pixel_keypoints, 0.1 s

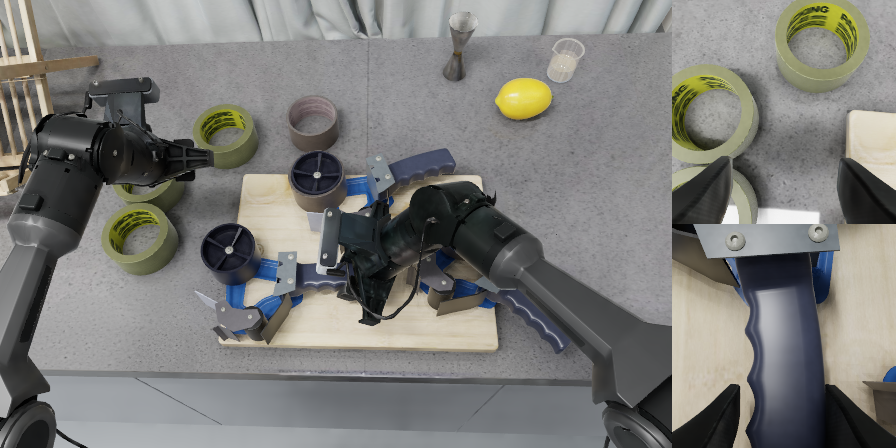R 15 73 714, -45 39 80, 11 -87 49, 41. L -227 -80 713, 5 -4 100, 100 -4 -5, 56. Camera 722, -7 -47 -88

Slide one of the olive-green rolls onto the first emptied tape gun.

R559533500509604505512558495 L283416517345430516298435513
